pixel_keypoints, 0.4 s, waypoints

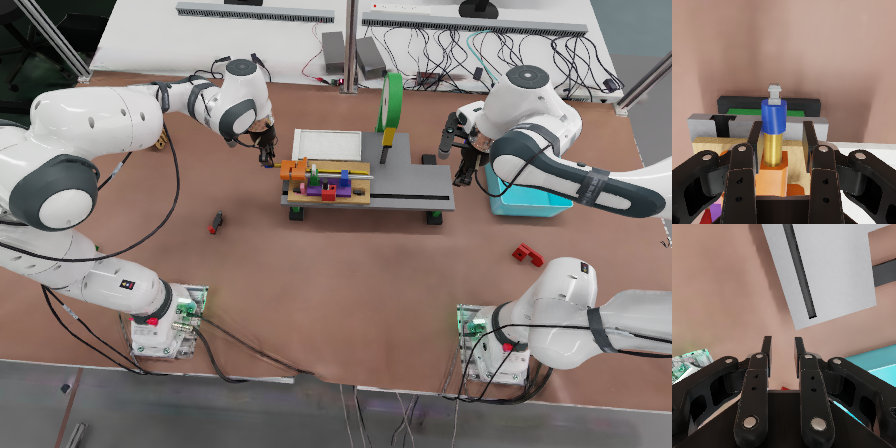R 336 -123 914, -1 40 92, 34 -86 38, 22. L -207 -208 1078, 2 42 91, 0 -91 42, 32. Camera 1113, 1 -41 -91

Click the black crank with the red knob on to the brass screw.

R640394500621440502624425498 L425364483433395482431411485
